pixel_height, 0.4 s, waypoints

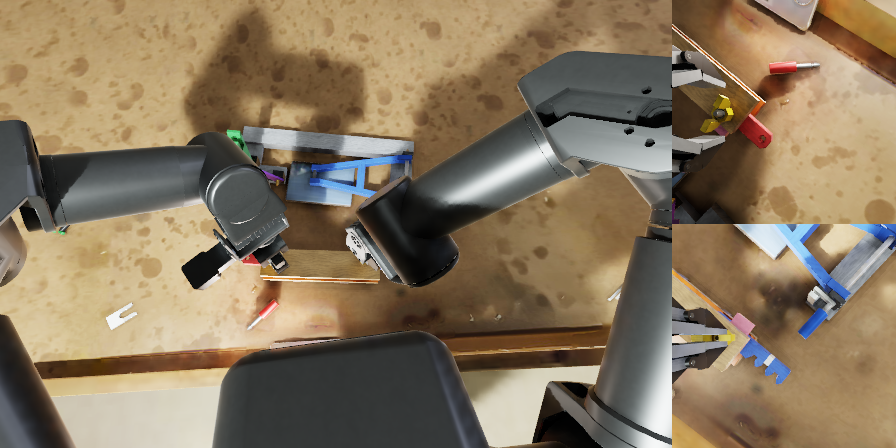R 66 751 178, 0 100 0, 62 0 -79, 7. L -127 756 184, 0 100 0, -61 0 79, 53. Camera 848, 0 95 31, 100 0 0

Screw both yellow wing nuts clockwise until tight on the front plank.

R370256097500499500493 L270252091501414500501
